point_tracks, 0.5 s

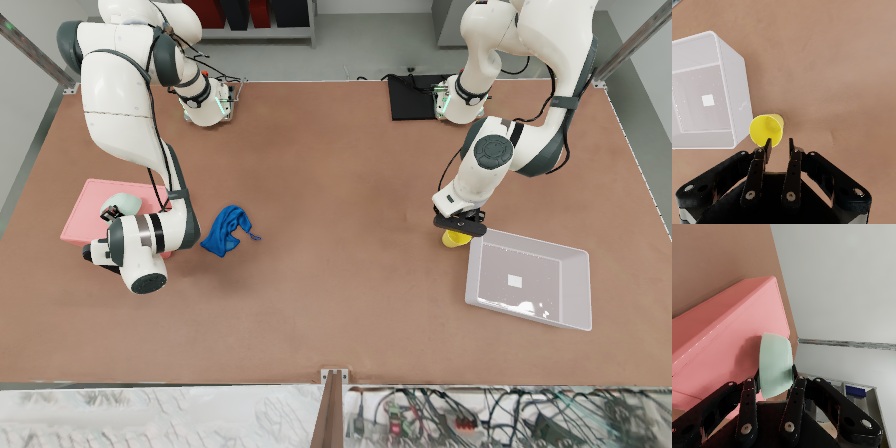R -655 -32 838, -66 -47 59, -31 -55 -78, 48. L 359 -6 845, 16 38 91, -92 -28 28, 32. Camera 941, -2 -34 -94
0: (130.1, 232.8, 0.768)
1: (131.7, 219.9, 0.865)
2: (111.2, 207.0, 0.812)
10: (462.5, 204.4, 0.736)
11: (443.6, 219.6, 0.852)
12: (461.1, 224.3, 0.838)

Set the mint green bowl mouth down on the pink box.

0: (132.5, 231.7, 0.776)
1: (128.0, 215.6, 0.858)
2: (119.9, 210.2, 0.836)
10: (462.5, 205.3, 0.737)
11: (443.7, 220.1, 0.853)
12: (461.3, 224.9, 0.839)
